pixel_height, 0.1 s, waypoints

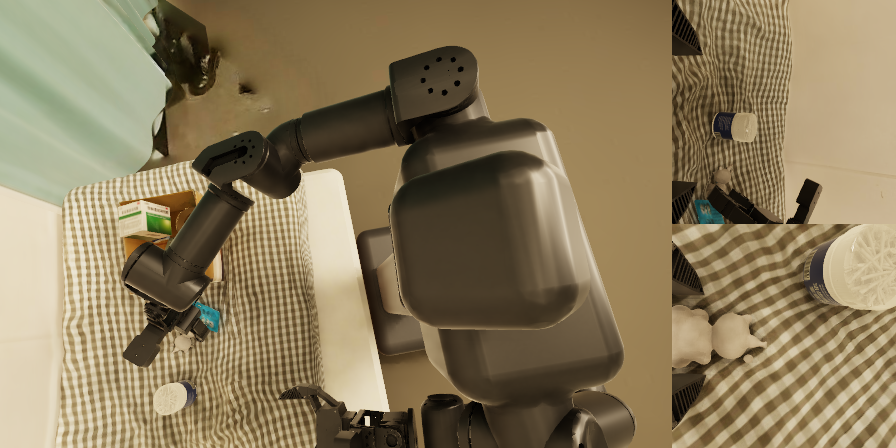R -364 929 -55, -15 93 -34, -91 0 42, 63. L -122 776 -222, -97 24 -1, -2 -1 100, 94. Camera 953, 0 97 22, 100 0 0

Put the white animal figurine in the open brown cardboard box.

R189330016499500500501
